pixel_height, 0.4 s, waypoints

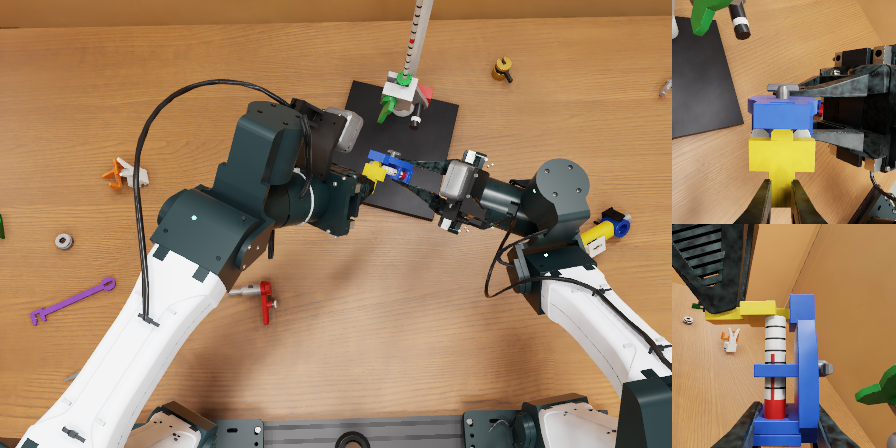R 89 665 295, -93 3 36, 32 -42 85, 25. L 35 634 261, 69 62 37, 71 -49 -50, 11. Camera 928, 0 95 32, 100 0 0

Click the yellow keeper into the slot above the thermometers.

R404173263500499500475 L365183297501499500489
